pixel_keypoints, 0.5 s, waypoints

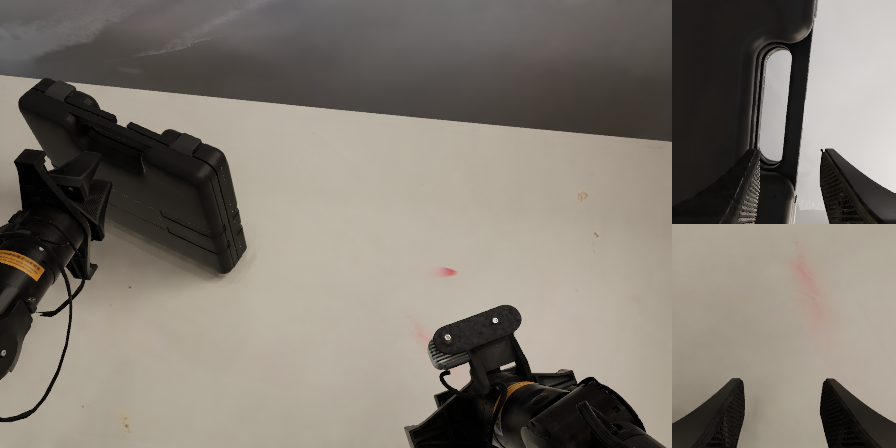R 132 178 630, -15 15 98, 94 -28 19, 39. L -263 -53 662, 19 -70 69, -1 -70 -71, 30. Camera 736, 0 -57 -82

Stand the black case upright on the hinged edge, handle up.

R678784500600774499655742501 L199545493250390488264447495
